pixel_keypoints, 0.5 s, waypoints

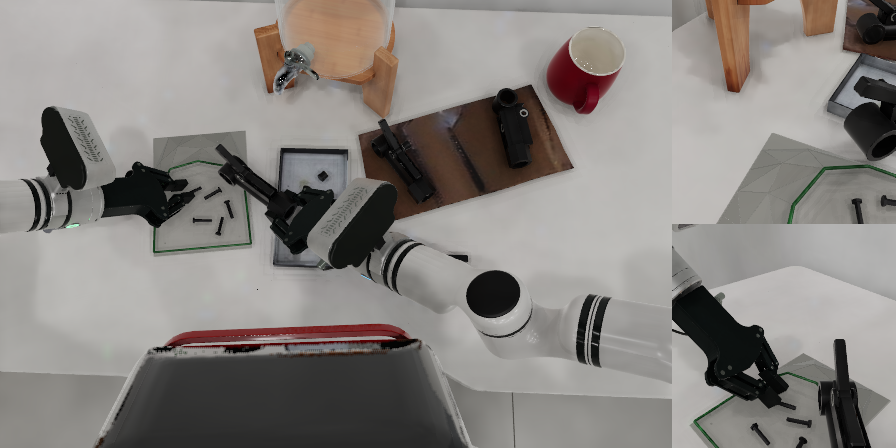R -66 -20 767, -66 -30 69, 63 -73 28, 30. L -214 -45 821, 58 -11 81, 50 83 -25, 14. Camera 796, 0 -29 -96

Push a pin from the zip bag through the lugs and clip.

R511521500445485505455469495 L273463510353467509344441508
